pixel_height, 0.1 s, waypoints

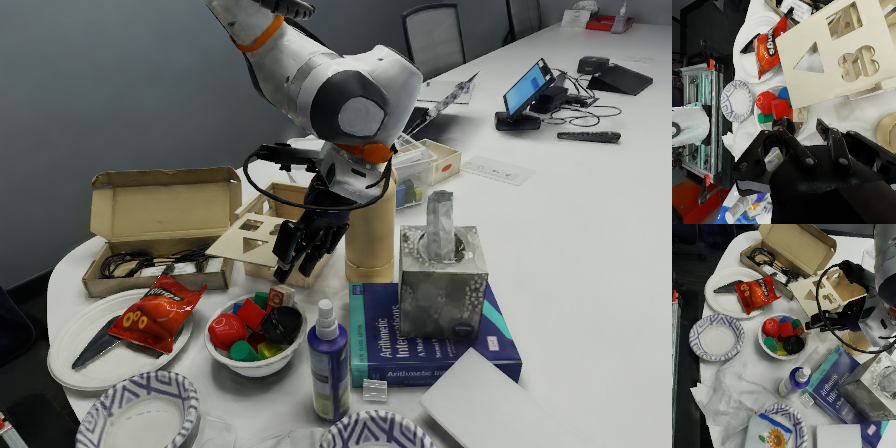R -83 437 564, -47 87 -14, 54 41 74, 57. Camera 558, -2 53 85, 100 4 0

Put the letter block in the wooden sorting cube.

R290284102501500497501
